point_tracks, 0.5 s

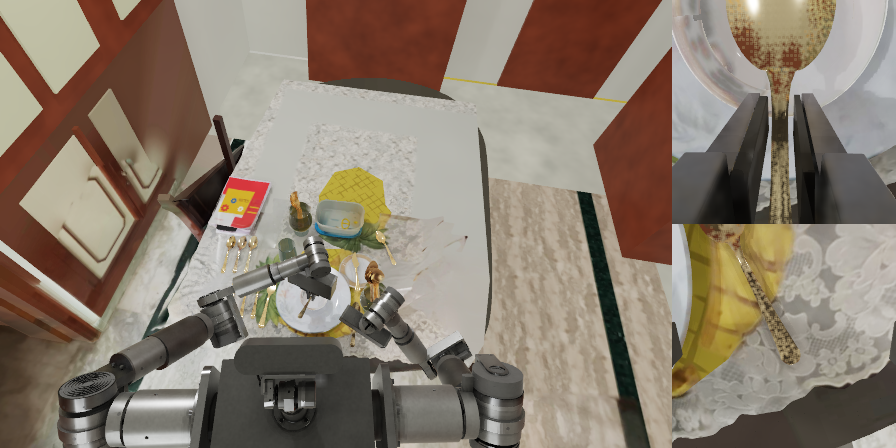R 81 336 1245, -4 33 94, 84 53 -15, 79. L -83 243 1307, -7 62 78, 91 36 -20, 9. Camera 1316, 3 -55 -83
0: (365.4, 326.6, 1.131)
1: (348.2, 320.7, 1.252)
2: (374.6, 338.5, 1.237)
10: (312.0, 278.3, 1.213)
11: (315.1, 298.4, 1.304)
12: (307.3, 295.0, 1.310)

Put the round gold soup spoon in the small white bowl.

0: (365.4, 326.6, 1.131)
1: (348.1, 320.7, 1.252)
2: (374.7, 338.5, 1.237)
10: (312.2, 281.4, 1.234)
11: (313.9, 300.4, 1.325)
12: (308.6, 298.1, 1.329)
